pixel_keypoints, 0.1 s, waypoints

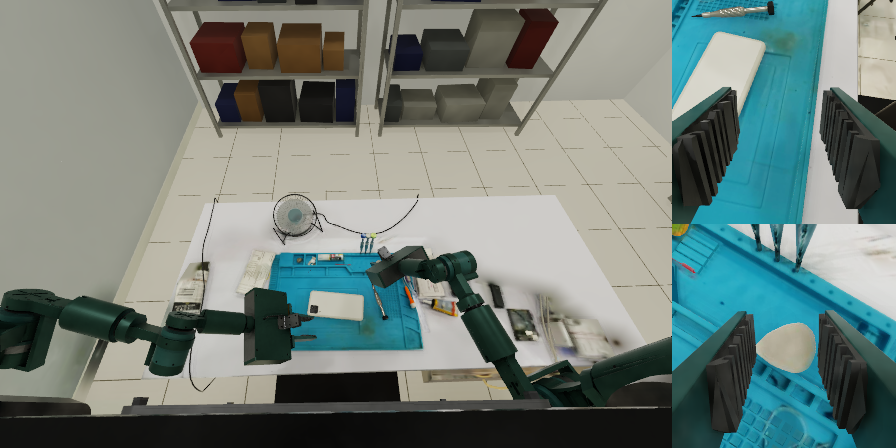R 136 123 874, -25 8 96, 85 -45 26, 31. L -68 260 689, 70 30 65, 17 81 -55, 40. Base. Camera 847, -1 -56 -83

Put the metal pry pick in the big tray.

R560561500538561502548552499 L432651500474676497471635503 B500500500
